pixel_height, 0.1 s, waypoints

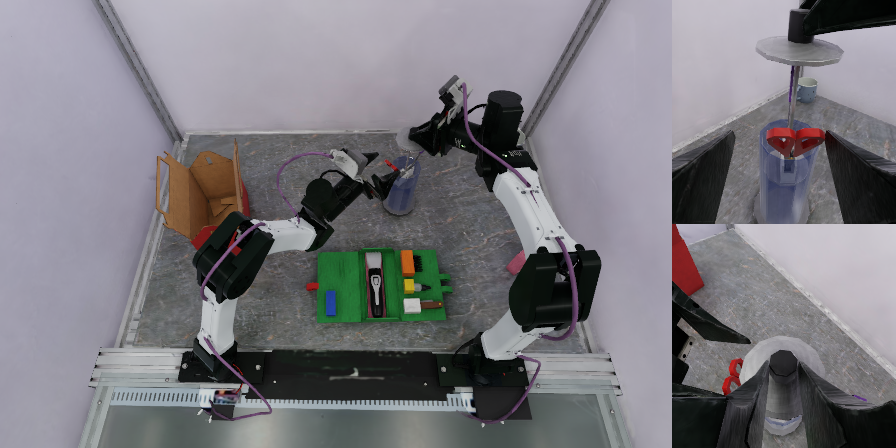R 160 654 609, -76 19 62, 63 1 78, 23. L 91 733 583, 73 -27 63, 64 -3 -76, 73. Camera 970, -3 87 50, 100 4 0

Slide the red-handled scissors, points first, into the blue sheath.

R418132314500500500477 L389167230499503503499
